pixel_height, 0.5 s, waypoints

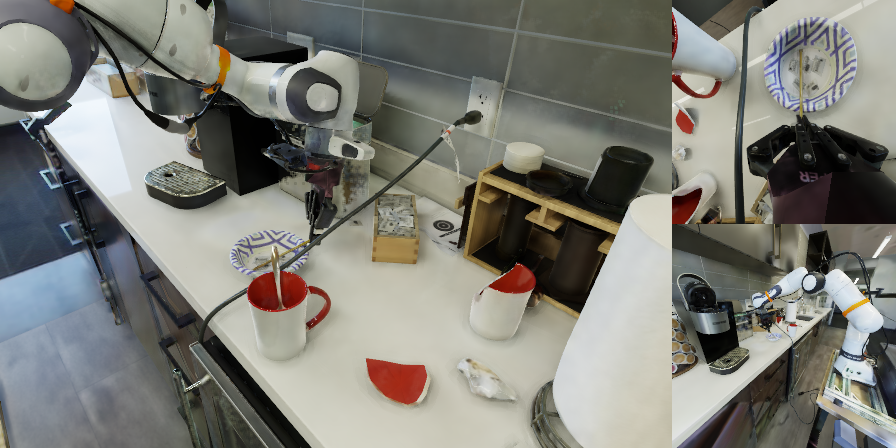R -38 500 718, -13 94 -31, -35 24 90, 5. Camera 547, 0 54 84, 100 -1 0

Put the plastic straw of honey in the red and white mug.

R316219095501505497495
